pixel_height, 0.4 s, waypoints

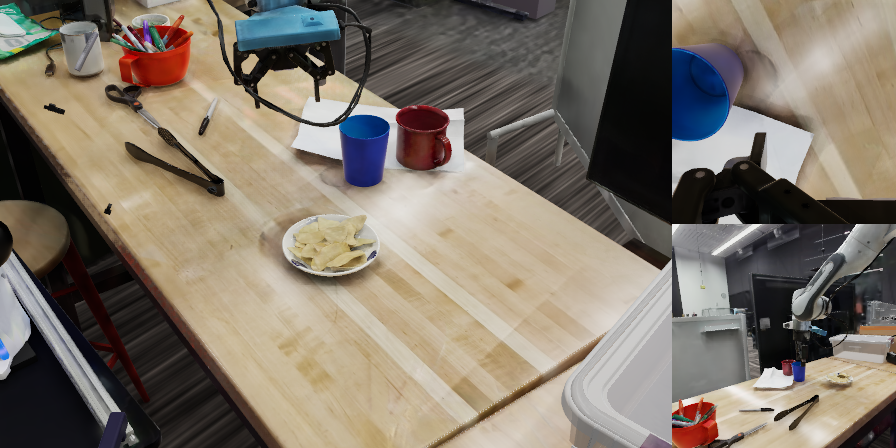R -76 554 1058, 6 100 5, -99 6 -11, 88. Camera 690, 0 60 80, 100 0 0

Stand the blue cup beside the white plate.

R335113113495539499500
